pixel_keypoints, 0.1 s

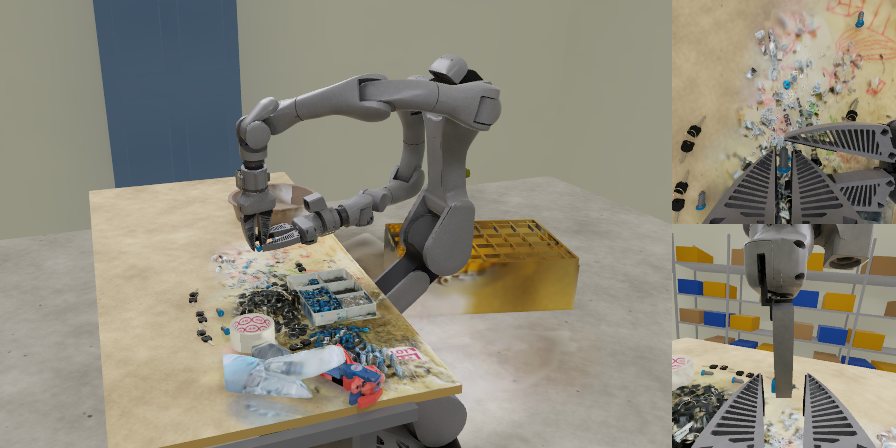R -208 52 1845, -86 29 -42, -51 -40 77, 53. L -222 59 1840, -2 89 46, 86 -22 46, 19. Camera 808, 0 -94 -34

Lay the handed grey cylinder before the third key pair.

R464509500433536498420518502 L412492498414551492406552495
